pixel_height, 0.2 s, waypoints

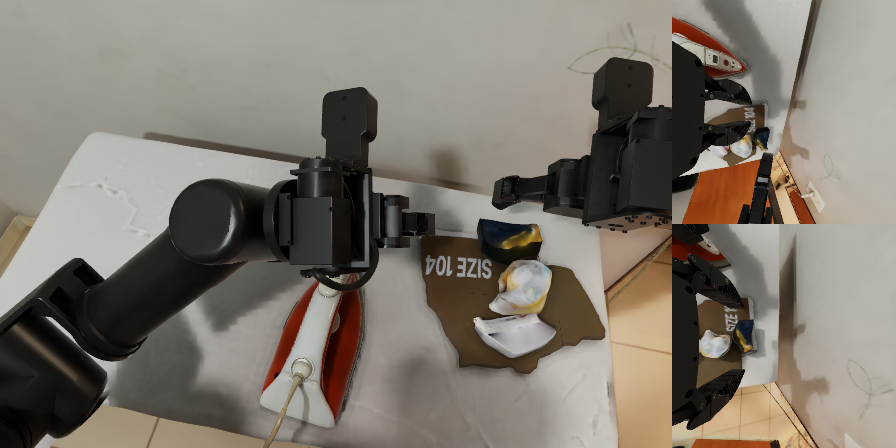R 279 565 369, 1 91 42, 98 6 -16, 105. L 93 548 331, 44 78 44, 90 -39 -21, 32. Camera 711, 0 85 52, 100 0 0

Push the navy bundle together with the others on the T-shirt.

R539195132498501500500 L426243128498500500499
